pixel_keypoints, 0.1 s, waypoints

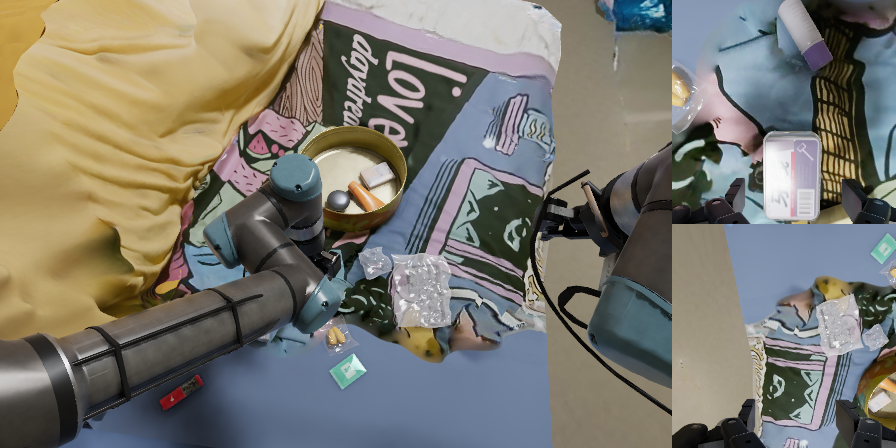R 306 20 597, 9 21 97, -95 -27 15, 68. L -57 85 954, 1 50 86, -85 -45 27, 80. Camera 914, 0 -50 -86

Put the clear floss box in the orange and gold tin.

R785492501774539500701509501 L468524509451548509494584507
